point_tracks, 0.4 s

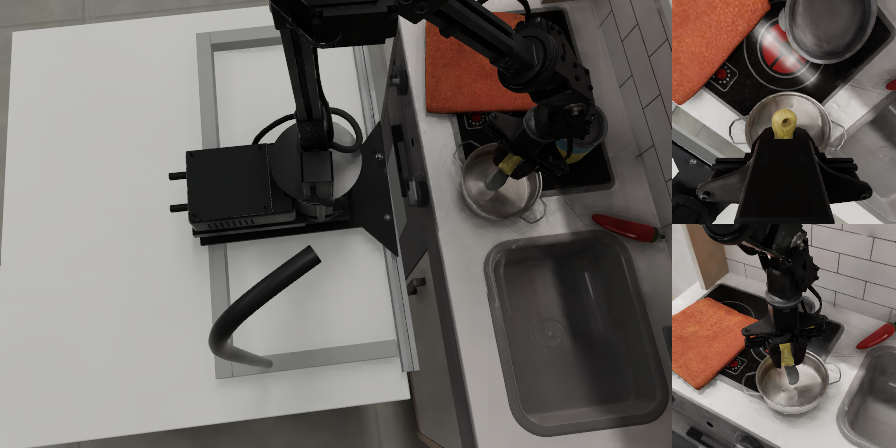R 205 -73 627, -1 27 96, 75 64 -17, 20. Camera 695, 0 -28 -96
0: (552.3, 113.1, 0.511)
1: (498.1, 150.9, 0.630)
2: (525.6, 171.8, 0.624)

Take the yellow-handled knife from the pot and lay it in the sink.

0: (583.0, 173.7, 0.495)
1: (527.2, 199.4, 0.614)
2: (546.7, 224.6, 0.606)
